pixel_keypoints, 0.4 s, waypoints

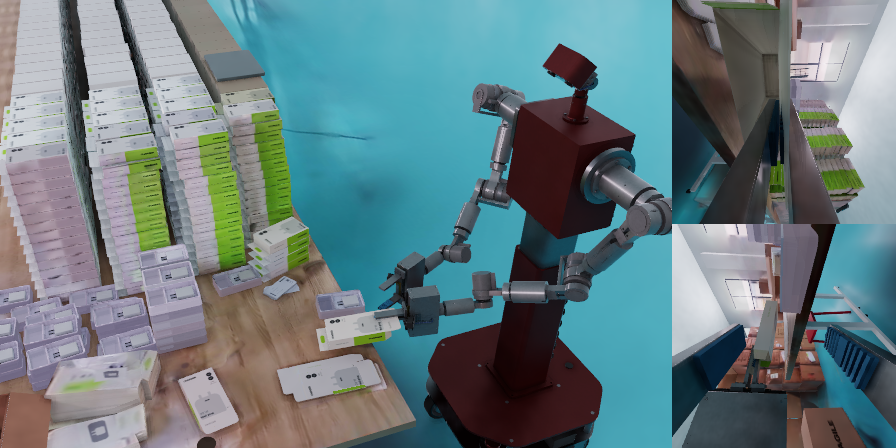R 144 221 2005, -71 43 -56, 1 80 60, 74. L 121 258 1847, -99 11 -9, -5 -83 -56, 2. Base. Head 0 54. Camera 1339, 0 -83 -56

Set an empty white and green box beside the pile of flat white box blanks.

R571583502545591501544629503 L581629509540631505540643508 B500501500 E500499
